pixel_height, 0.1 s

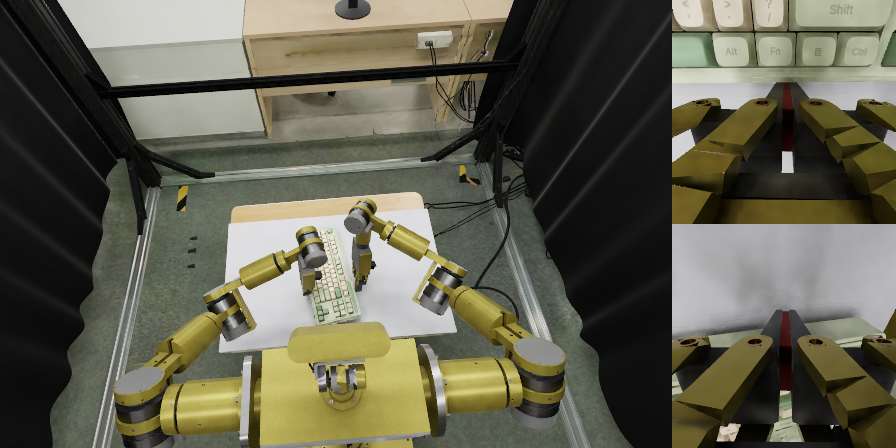R 49 1268 500, -5 94 -35, 22 -33 -92, 0. L -135 1276 488, -9 99 -11, 22 -8 -97, 0. Camera 1312, -2 86 51, 100 2 0

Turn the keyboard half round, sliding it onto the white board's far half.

R354289045498517501500 L303287037502518500500
